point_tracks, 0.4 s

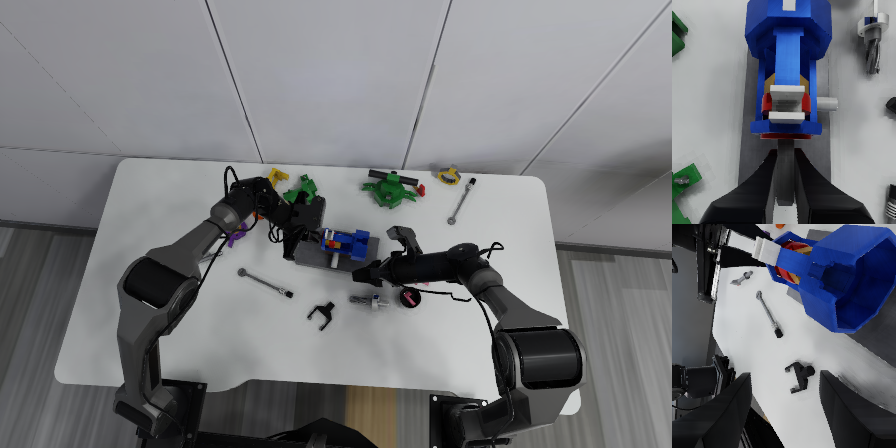R 63 111 855, -82 17 55, 57 7 82, 52. L -53 31 931, 49 41 77, -18 91 -38, 12. Camera 958, -1 -38 -92
0: (415.5, 268.6, 0.789)
1: (356.1, 275.1, 0.826)
2: (372.8, 274.0, 0.885)
10: (284.0, 215.5, 0.839)
11: (312.3, 243.3, 0.925)
12: (315.0, 230.9, 0.937)

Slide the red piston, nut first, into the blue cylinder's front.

0: (415.5, 268.6, 0.789)
1: (356.1, 275.1, 0.826)
2: (372.8, 273.9, 0.885)
10: (285.9, 215.1, 0.839)
11: (314.4, 240.8, 0.928)
12: (316.1, 233.1, 0.935)
